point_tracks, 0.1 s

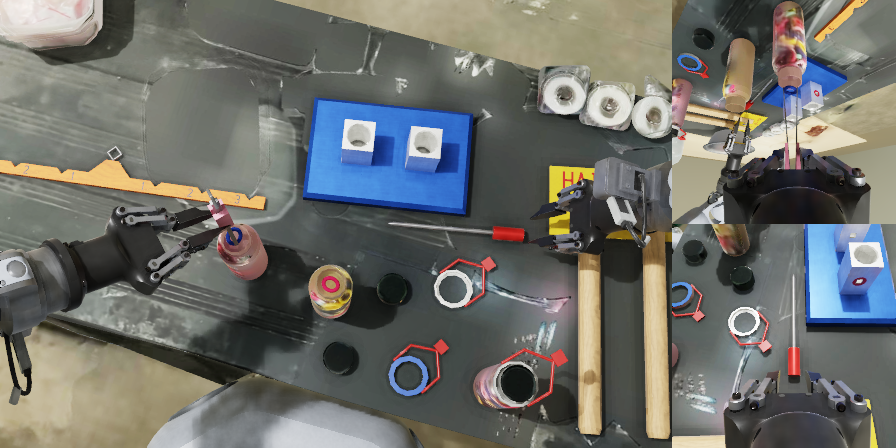R 268 8 1097, -43 16 89, 10 -97 23, 32. L -128 -3 893, 74 -29 60, -49 -85 20, 18. Camera 1134, 0 -22 -98
0: (600.5, 214.4, 0.990)
1: (535.1, 248.7, 1.091)
2: (536.9, 211.2, 1.103)
10: (119.0, 256.0, 0.821)
11: (210.5, 207.0, 0.897)
12: (226.4, 236.3, 0.889)

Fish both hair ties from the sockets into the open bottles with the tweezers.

0: (600.5, 214.6, 0.990)
1: (535.1, 248.8, 1.091)
2: (537.0, 211.2, 1.103)
10: (121.7, 258.2, 0.831)
11: (215.5, 216.3, 0.906)
12: (223.9, 231.7, 0.902)
